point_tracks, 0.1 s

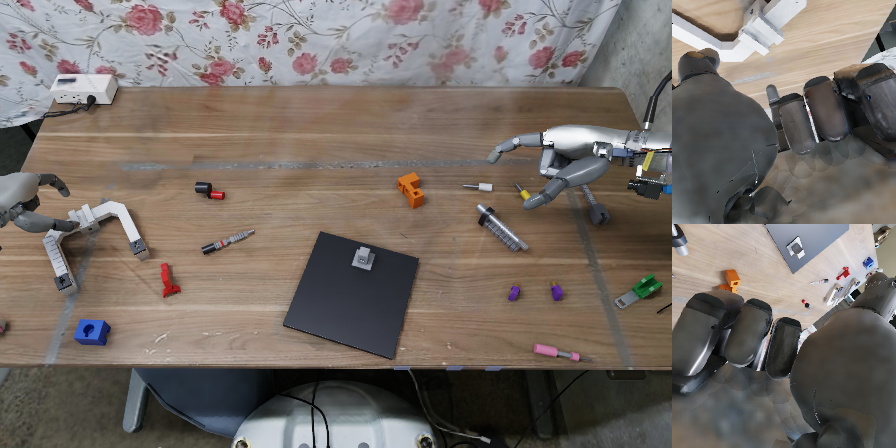R 280 -58 759, -66 64 39, 23 66 -71, 95, tips -64 -101 238, -68 -215 238, -18 -133 139, 0 -134 138, 15 -145 126. L -506 -22 915, 17 32 93, -49 -79 36, 59, tips -68 130 222, -71 202 222, -27 150 121, -12 153 121, 8 162 108. Camera 866, 0 -55 -84
0: (582.6, 131.1, 0.713)
1: (499.2, 165.0, 0.800)
2: (535.6, 210.3, 0.719)
3: (-0.064, -0.101, 0.238)
4: (-0.068, -0.215, 0.238)
5: (-0.018, -0.133, 0.139)
6: (0.000, -0.134, 0.138)
7: (0.015, -0.145, 0.126)
10: (15.3, 187.3, 0.802)
11: (59.3, 195.9, 0.929)
12: (71.7, 228.8, 0.900)
13: (-0.068, 0.130, 0.222)
14: (-0.071, 0.202, 0.222)
15: (-0.027, 0.150, 0.121)
16: (-0.012, 0.153, 0.121)
17: (0.008, 0.162, 0.108)

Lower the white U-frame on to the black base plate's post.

0: (582.7, 131.0, 0.713)
1: (499.2, 164.9, 0.800)
2: (535.7, 210.2, 0.718)
10: (15.3, 189.7, 0.807)
11: (57.5, 196.4, 0.934)
12: (71.6, 230.0, 0.907)
13: (-0.068, 0.131, 0.222)
